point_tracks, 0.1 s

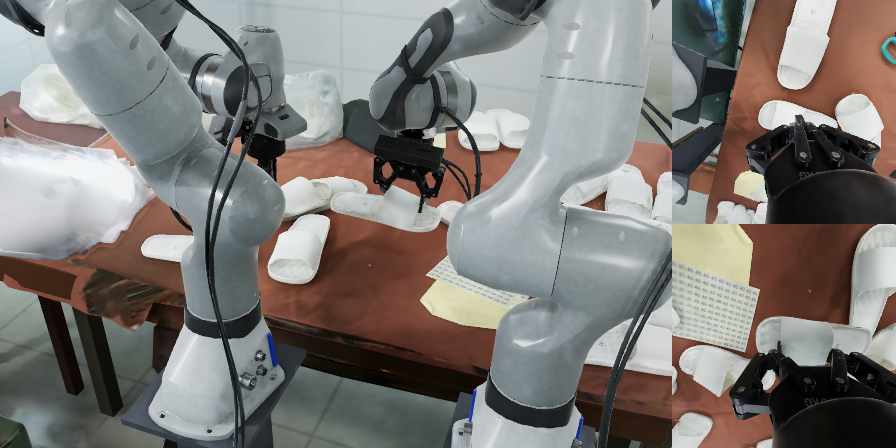R 137 -40 1377, -8 83 55, -94 -24 22, 68. L -129 -37 1319, 1 85 53, -4 -53 85, 0. Camera 792, -1 -85 -53
0: (412.1, 152.0, 1.312)
1: (424.5, 209.7, 1.367)
2: (382.7, 199.5, 1.387)
10: (265.9, 148.9, 1.256)
11: (270.1, 202.2, 1.328)
12: (269.7, 207.4, 1.311)

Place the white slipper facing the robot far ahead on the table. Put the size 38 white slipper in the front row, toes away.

0: (411.9, 151.9, 1.313)
1: (414.8, 207.3, 1.373)
2: (391.9, 201.7, 1.384)
10: (267.0, 150.8, 1.254)
11: (272.0, 198.4, 1.344)
12: (270.1, 214.4, 1.294)
